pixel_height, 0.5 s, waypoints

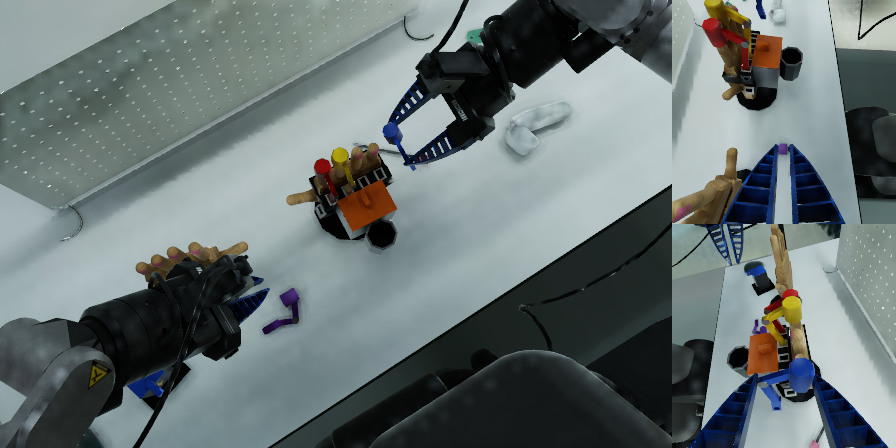R 92 820 276, -69 58 -43, -41 17 90, 53. L -102 817 78, 61 72 34, 55 -8 -83, 11. Camera 1055, 0 98 20, 100 0 0

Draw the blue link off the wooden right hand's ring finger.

R463121162512513425496 L188363186507461483489
